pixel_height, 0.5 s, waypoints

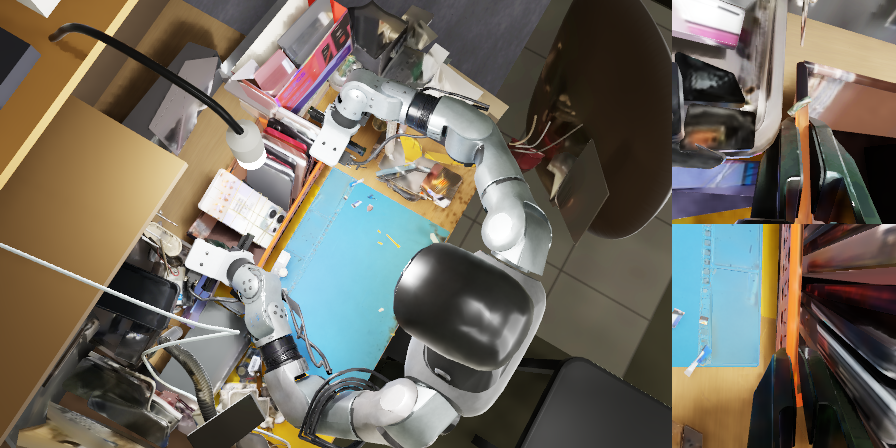R -24 1077 342, -37 84 -39, -87 -17 47, 4. L -228 1086 184, -63 57 53, 48 -25 84, 4. Camera 1142, 0 98 20, 100 0 0

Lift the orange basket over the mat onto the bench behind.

R322160053500499500496 L208246044495499503496
